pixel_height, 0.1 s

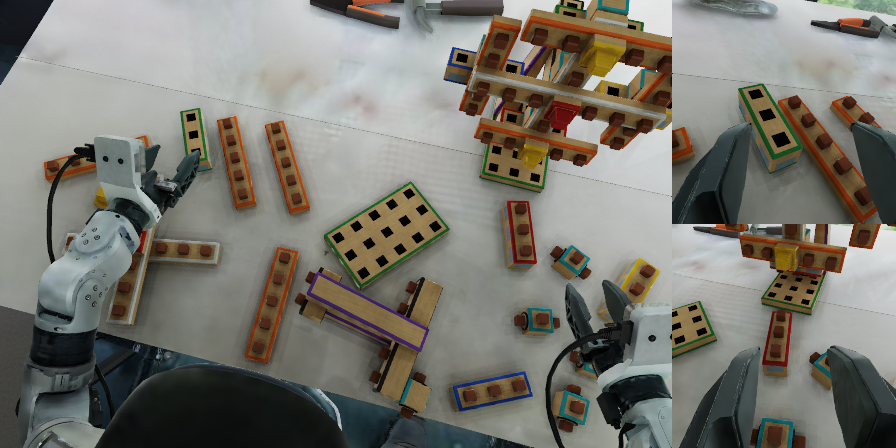R 287 544 142, -7 32 95, 100 1 7, 39. L -217 577 339, 27 30 91, 96 -13 -25, 56. Camera 687, 0 92 38, 100 0 0

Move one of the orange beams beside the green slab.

R591291142500500500499 L206151094494490499501
